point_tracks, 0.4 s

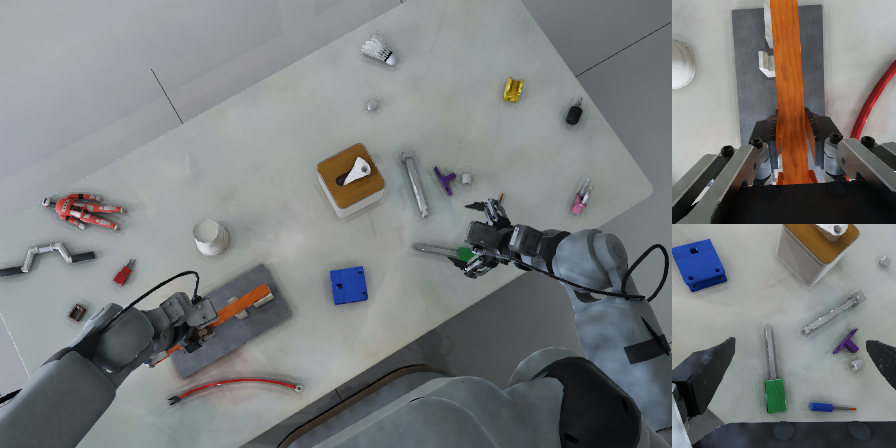R 230 16 1206, -48 -15 87, 30 -95 1, 100. L -246 193 1226, 23 10 97, 53 83 -20, 20. Camera 1365, 0 -24 -97
0: (501.6, 243.2, 1.102)
1: (447.6, 262.5, 1.206)
2: (466.8, 202.0, 1.206)
10: (179.3, 327.9, 1.110)
11: (213.3, 333.0, 1.222)
12: (203.3, 315.2, 1.230)

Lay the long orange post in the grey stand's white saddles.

0: (501.5, 243.3, 1.102)
1: (447.5, 262.6, 1.206)
2: (466.7, 202.1, 1.206)
10: (181.6, 326.9, 1.122)
11: (212.2, 328.3, 1.237)
12: (207.6, 319.2, 1.241)
